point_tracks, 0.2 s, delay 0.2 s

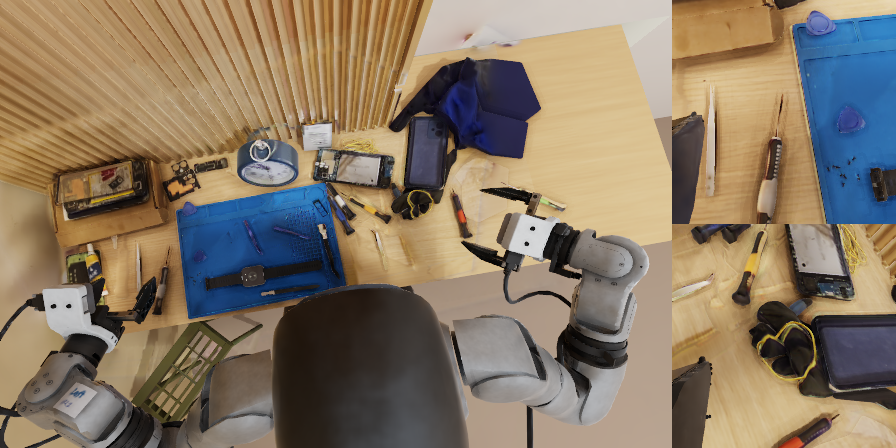R 221 -8 532, -67 -30 68, 27 -95 -16, 80. L -334 94 541, 1 -65 76, 100 -3 -4, 80. Camera 704, 0 -16 -99
0: (564.3, 245.4, 0.451)
1: (467.4, 248.8, 0.540)
2: (488.9, 187.8, 0.525)
10: (81.5, 354.4, 0.450)
11: (156.3, 282.7, 0.539)
12: (95.1, 284.1, 0.544)

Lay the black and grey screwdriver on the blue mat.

0: (537.2, 233.0, 0.449)
1: (456.7, 254.2, 0.553)
2: (448.7, 195.7, 0.522)
10: (60.4, 351.9, 0.445)
11: (137.8, 287.5, 0.551)
12: (76.4, 297.7, 0.550)
